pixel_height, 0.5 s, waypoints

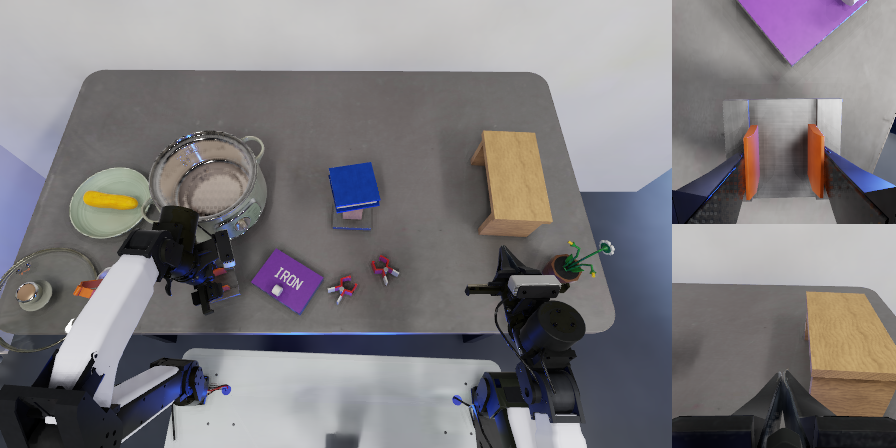R 307 654 239, -1 26 97, 100 0 1, 0. L -248 773 221, 16 98 8, 31 3 -95, 43. Camera 855, 0 91 41, 100 0 0

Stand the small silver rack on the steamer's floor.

R503252201 L202242180509434496485
